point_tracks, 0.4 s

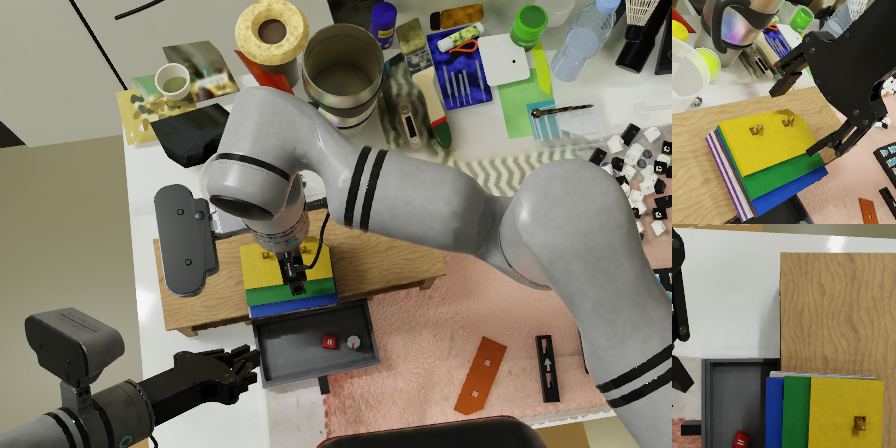R -51 32 837, 2 24 97, -22 -95 24, 61. L -97 142 785, 65 -21 73, 76 21 -62, 11. Camera 989, 0 -27 -96
0: (281.5, 228.0, 0.720)
1: (298.5, 287.6, 0.827)
2: (283.7, 218.7, 0.846)
10: (149.7, 402.4, 0.698)
11: (254.7, 363.4, 0.775)
12: (234.8, 353.9, 0.794)

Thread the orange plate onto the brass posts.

0: (376.5, 238.2, 0.722)
1: (394.1, 292.6, 0.829)
2: (351.3, 234.8, 0.847)
10: (149.9, 402.3, 0.698)
11: (254.8, 363.2, 0.775)
12: (235.3, 353.9, 0.794)
